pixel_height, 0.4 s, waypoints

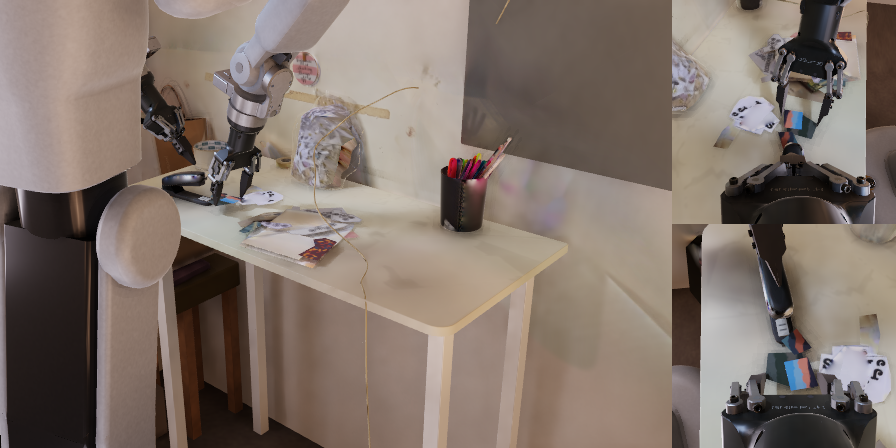R -209 568 1474, -26 93 27, 72 0 69, 60. L -283 512 1531, 58 76 -28, -44 0 -90, 0. Camera 596, 0 39 92, 100 0 0

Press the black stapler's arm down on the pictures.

R210194024500500500459 L194165074500500500500
